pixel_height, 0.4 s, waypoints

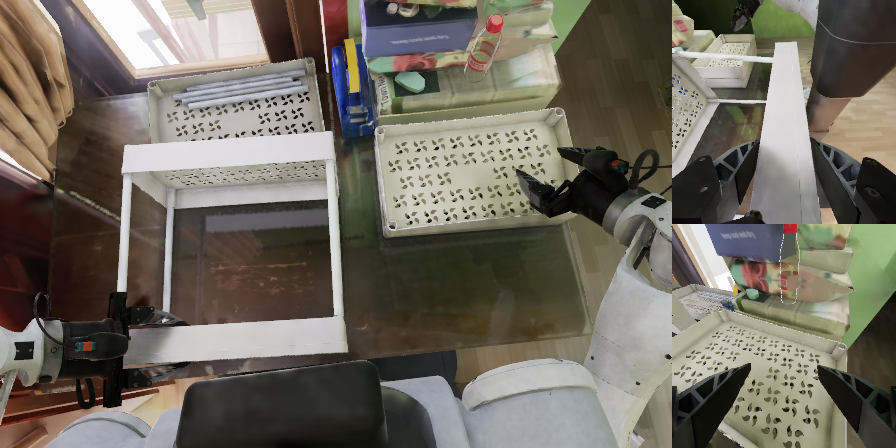R 319 736 297, -41 59 70, 87 1 50, 80. L -258 692 9, 73 68 4, 6 0 -100, 49. Camera 892, -4 96 26, 100 4 0

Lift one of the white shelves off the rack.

L191342268490497451457
